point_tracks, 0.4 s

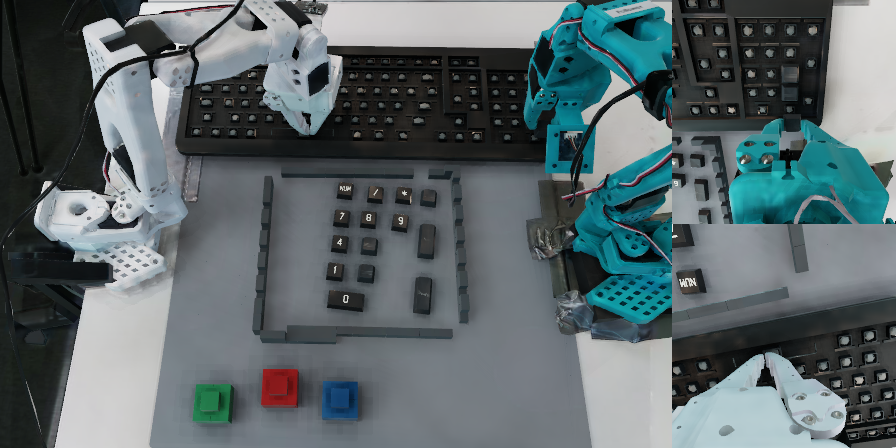R -44 -111 667, 2 42 91, -97 -20 11, 0. L 210 -107 631, 4 42 91, 100 2 -5, 15. Camera 582, -1 -42 -91
0: (285.8, 49.3, 0.558)
1: (304.5, 125.1, 0.665)
2: (287.0, 121.9, 0.668)
10: (574.1, 42.2, 0.523)
11: (554.5, 121.9, 0.630)
12: (520.4, 121.7, 0.632)

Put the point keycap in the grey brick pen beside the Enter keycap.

10: (574.7, 40.5, 0.521)
11: (547.2, 120.0, 0.630)
12: (527.7, 119.8, 0.631)
